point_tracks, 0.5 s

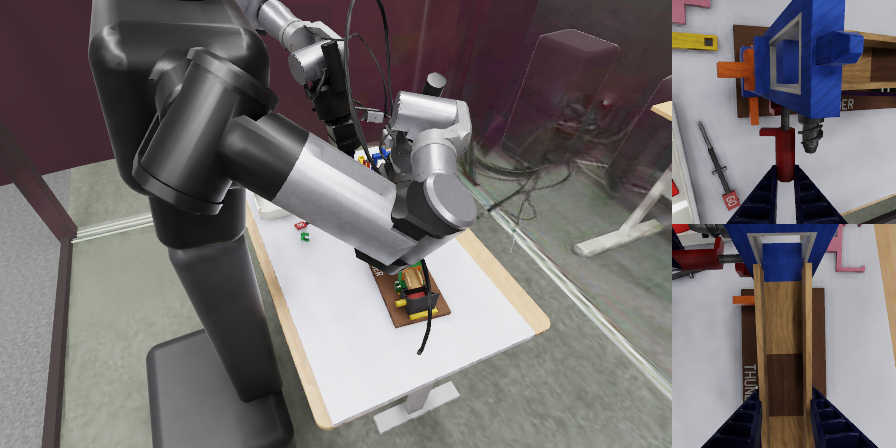R 143 -70 931, -10 35 93, 96 -20 18, 34. L 42 -128 982, 31 79 52, 27 46 -85, 14. Camera 821, 0 -69 -72
0: (409.7, 170.4, 0.820)
1: (385.1, 196.7, 0.926)
2: (406.1, 192.5, 0.936)
10: (337.8, 129.3, 0.920)
11: (354.7, 175.4, 0.968)
12: (350.6, 170.8, 0.997)

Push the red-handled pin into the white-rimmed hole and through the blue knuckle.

0: (409.9, 170.4, 0.820)
1: (386.1, 196.5, 0.927)
2: (405.4, 192.7, 0.936)
10: (343.2, 128.2, 0.922)
11: (359.8, 174.1, 0.971)
12: (355.8, 169.7, 0.999)
